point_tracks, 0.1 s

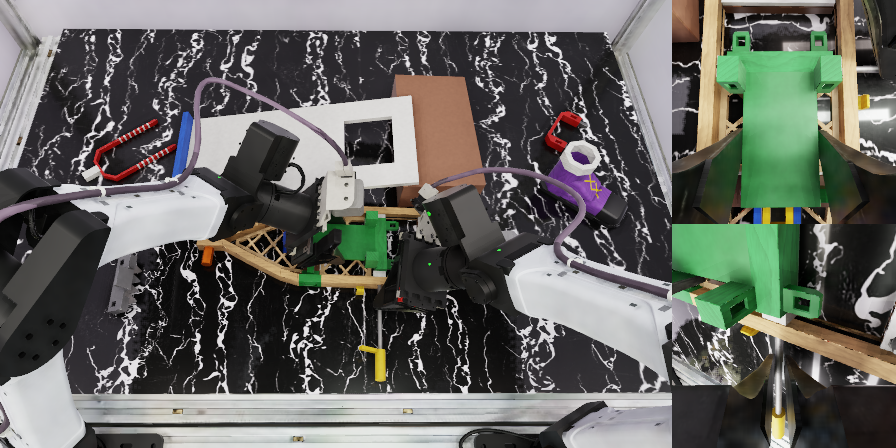R 71 110 729, -53 17 83, 83 27 48, 6. L 5 24 758, 82 28 49, -3 89 -46, 58. Camera 724, 1 -45 -89
0: (442.2, 295.1, 0.629)
1: (377.1, 297.1, 0.722)
2: (391.3, 300.7, 0.735)
10: (269.3, 216.7, 0.699)
11: (338.4, 263.0, 0.740)
12: (339.8, 216.9, 0.776)

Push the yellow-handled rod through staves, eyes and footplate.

0: (441.6, 289.4, 0.627)
1: (377.9, 289.1, 0.722)
2: (388.5, 291.7, 0.732)
10: (269.6, 216.8, 0.700)
11: (338.3, 260.2, 0.743)
12: (340.0, 222.0, 0.773)
